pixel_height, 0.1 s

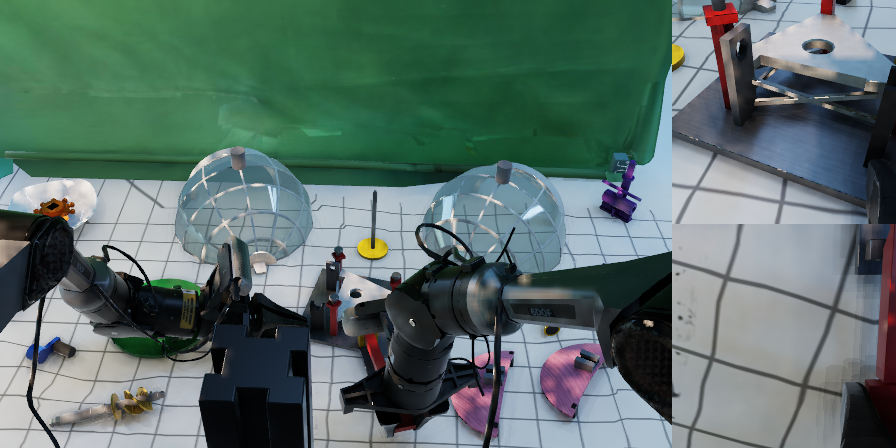R 72 686 485, -5 99 15, 97 1 24, 24. L -49 703 637, 93 32 16, 17 0 -99, 0. Camera 718, 0 64 77, 100 0 0

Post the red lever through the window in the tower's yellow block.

R401415032499500499492 L296332003499500504500
